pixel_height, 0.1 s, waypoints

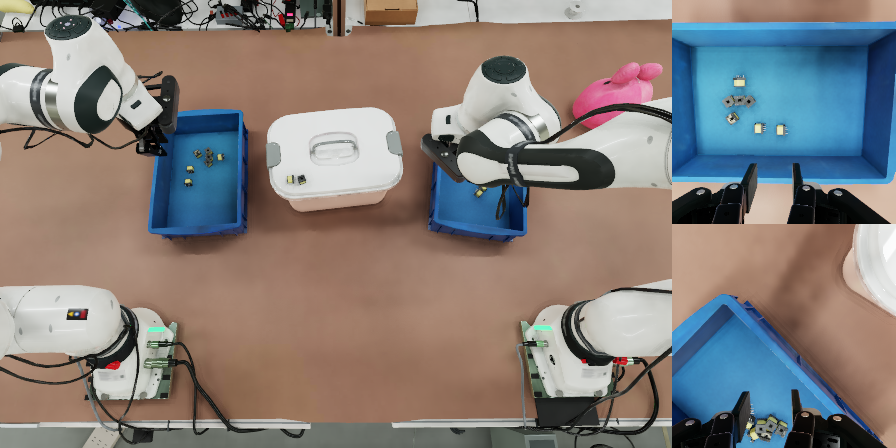R 285 881 460, 4 100 -2, -63 4 77, 39. L -419 828 503, 0 100 -1, 6 -1 -100, 34. Camera 1040, -1 94 35, 100 1 0

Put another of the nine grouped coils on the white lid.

R478175131502483504499 L162146212500500500499
